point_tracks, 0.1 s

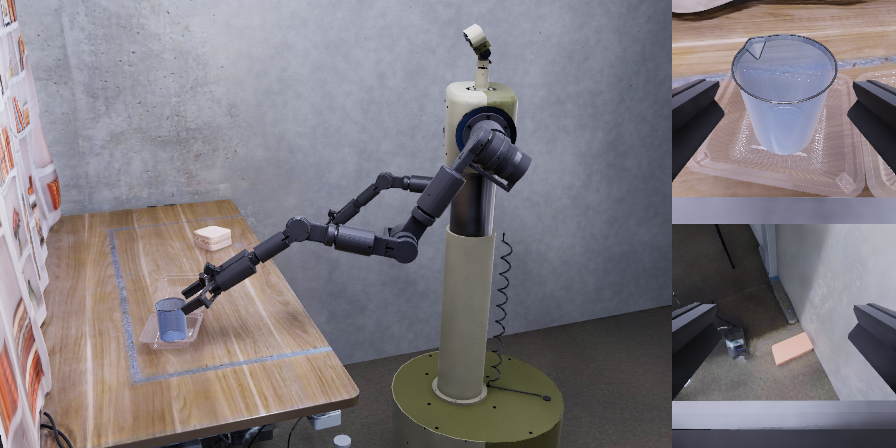R -67 51 2695, -73 62 28, 7 -33 94, 78. L -379 197 1699, -84 54 2, -19 -33 92, 75. Base. Camera 863, 0 -94 -34
0: (341.3, 217.9, 2.662)
1: (317.8, 241.4, 2.650)
2: (320.2, 232.7, 2.741)
10: (224.0, 277.4, 1.698)
11: (183.7, 295.2, 1.743)
12: (183.2, 311.9, 1.655)
base: (0.000, 0.000, 0.000)

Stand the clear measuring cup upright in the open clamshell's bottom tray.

10: (234.5, 268.8, 1.695)
11: (193.8, 286.7, 1.741)
12: (193.9, 303.5, 1.651)
